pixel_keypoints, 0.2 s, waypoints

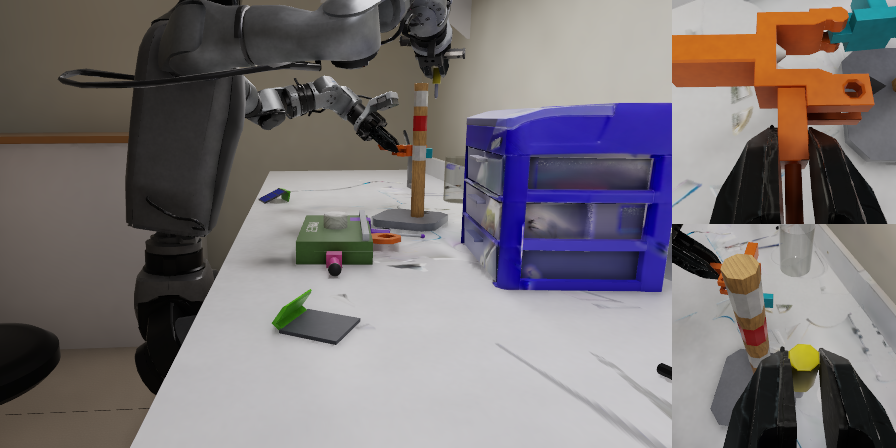R 170 -254 837, 29 29 91, 95 7 -32, 12. L 133 -167 1103, 70 68 -21, -43 17 -89, 12. Camera 208, 0 -98 -21

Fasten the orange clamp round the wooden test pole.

R592205500595275498606274502 L526320481565370484569369475
